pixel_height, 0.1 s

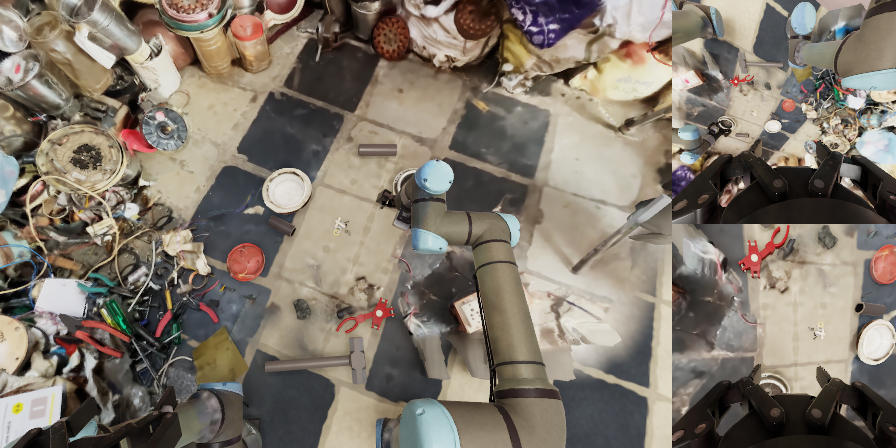R 186 926 337, -10 99 10, -91 -13 39, 88. L -239 427 -80, -6 88 47, -99 -1 -10, 87. Camera 1151, 0 95 31, 100 0 0

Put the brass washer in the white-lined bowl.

R368213144493510497500
